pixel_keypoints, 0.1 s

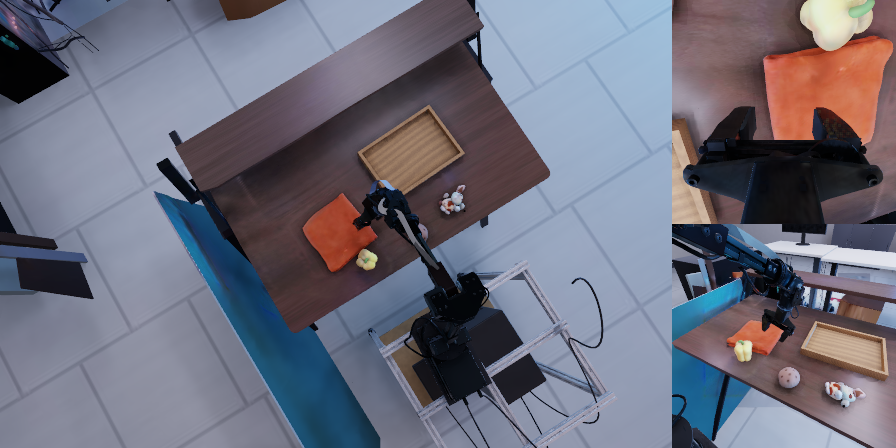R 80 -9 1128, -25 30 92, -81 46 -37, 49. Camera 1171, 0 -12 -99

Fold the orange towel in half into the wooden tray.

R549463507542480506521499503
